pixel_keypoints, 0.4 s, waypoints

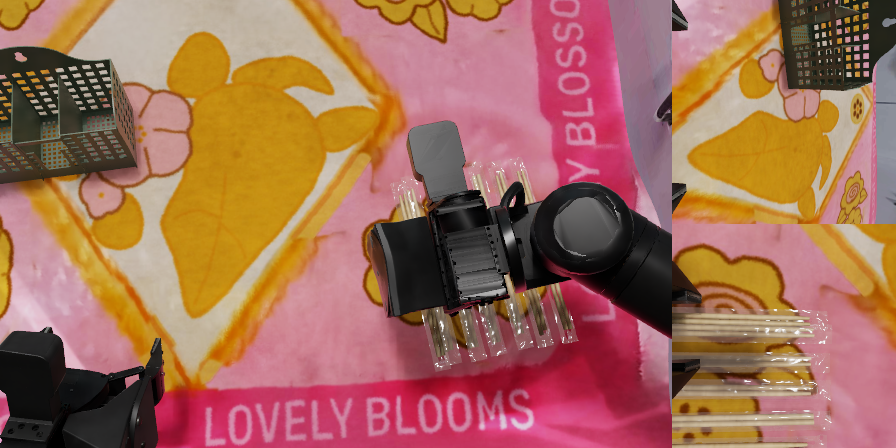R 112 49 936, -2 13 99, 98 -21 5, 41. L -235 113 863, 10 -58 81, 99 9 -6, 105. Camera 952, 0 -29 -96

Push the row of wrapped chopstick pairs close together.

R629515496577560497661532493
